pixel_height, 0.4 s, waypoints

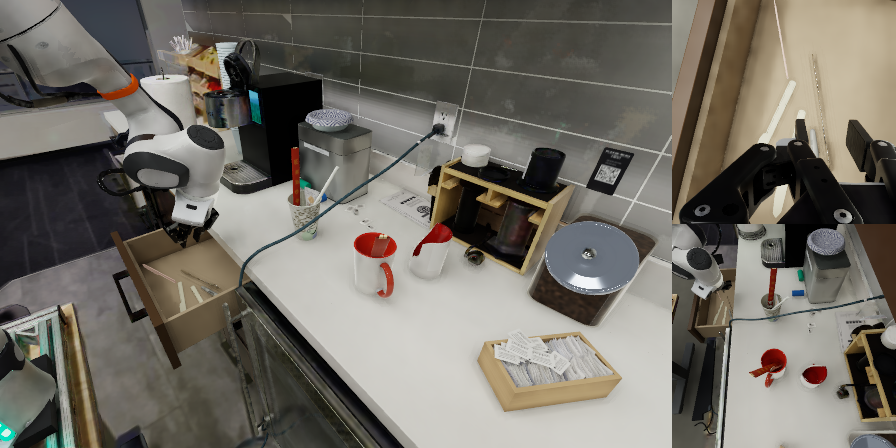R -386 514 699, -40 89 23, 62 8 78, 35. Camera 722, 0 55 83, 100 -1 0

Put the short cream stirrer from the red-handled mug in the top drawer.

R229232266462526478479
